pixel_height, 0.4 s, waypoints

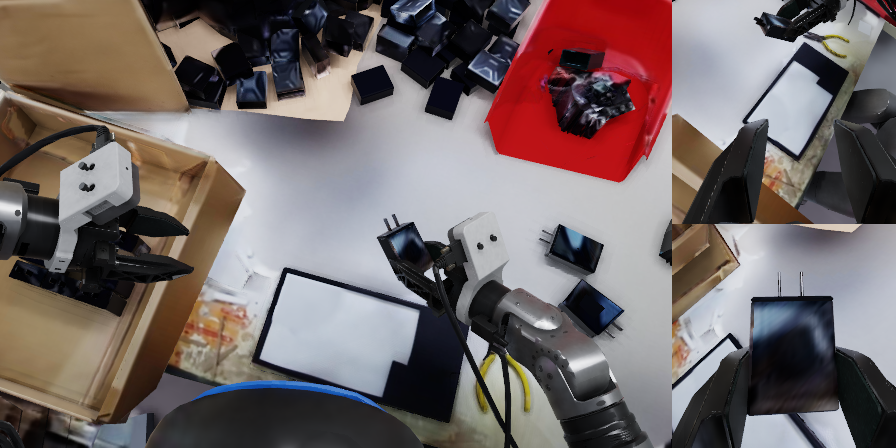R 87 648 188, -64 47 60, 76 37 53, 42. L -141 499 151, 79 61 3, 24 -27 -93, 37. Camera 753, 0 94 33, 100 0 0

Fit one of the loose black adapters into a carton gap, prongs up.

R384262136505450520458 L217245245485503464498
